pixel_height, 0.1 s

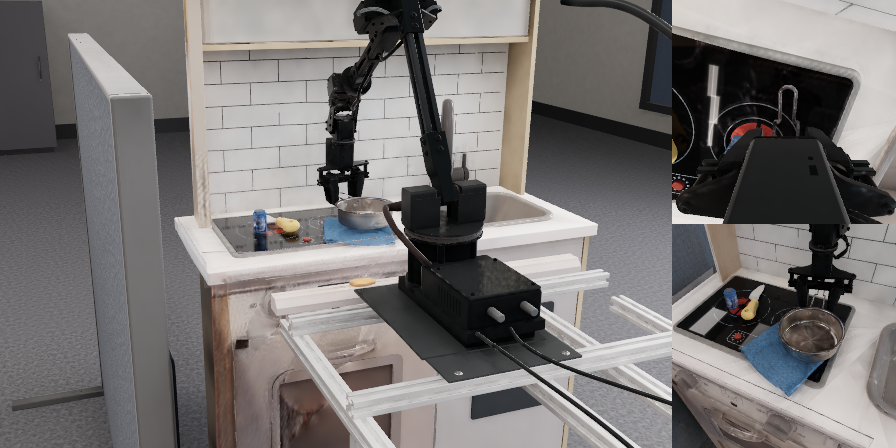R 14 351 1261, 0 100 0, 83 0 56, 33. Camera 454, 0 30 95, 100 0 0

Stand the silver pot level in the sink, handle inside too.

R343197102499499500477
